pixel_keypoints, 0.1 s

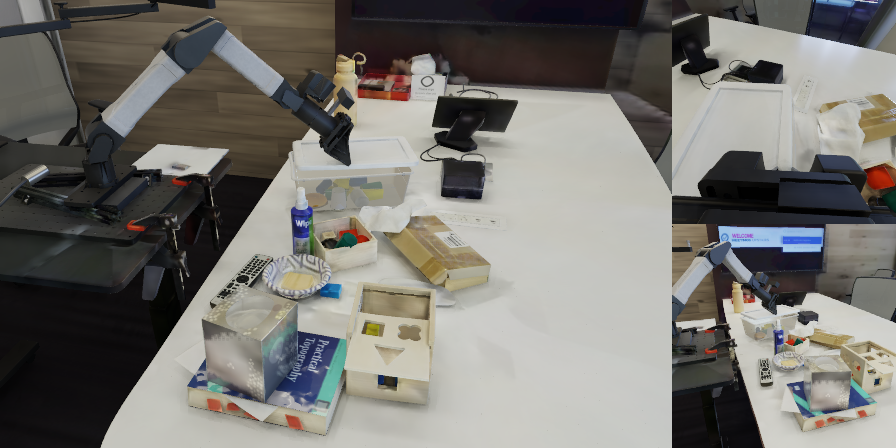R 26 -168 1439, 77 51 39, 11 49 -87, 18. Camera 726, 0 -87 -50

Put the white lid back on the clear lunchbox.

R473369495509406490510410501
